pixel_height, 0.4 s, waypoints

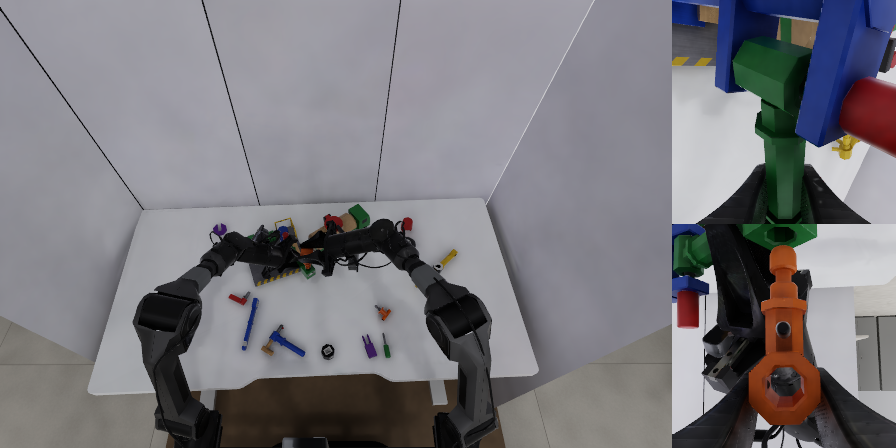R -82 833 475, -89 46 7, -7 2 -100, 30. L -107 935 508, 69 69 21, 58 -70 41, 18. Camera 1071, 0 83 56, 100 1 0

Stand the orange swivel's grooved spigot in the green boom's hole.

R305255232501499500470 L299261136500501499482
